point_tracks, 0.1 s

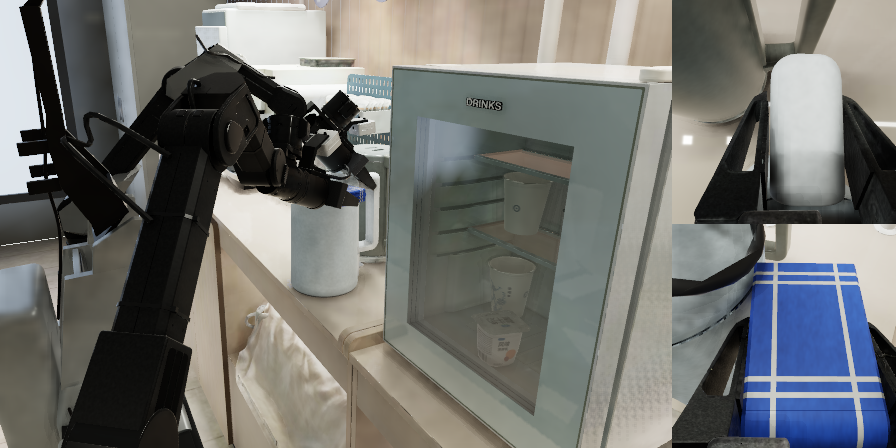R 10 -45 960, 57 14 81, 78 21 -59, 52. L 65 -85 1109, 61 55 57, 50 29 -82, 32. Camera 494, 1 -94 -33
0: (300.3, 186.1, 0.863)
1: (326.5, 195.4, 0.981)
2: (357.6, 202.7, 0.939)
10: (332.0, 147.5, 1.040)
11: (374.1, 186.6, 1.088)
12: (360.4, 180.8, 1.130)

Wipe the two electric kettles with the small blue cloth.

0: (297.0, 205.6, 0.878)
1: (329.3, 214.7, 0.986)
2: (342.7, 217.9, 0.969)
10: (331.0, 156.3, 1.041)
11: (366.1, 196.3, 1.101)
12: (361.0, 193.8, 1.117)
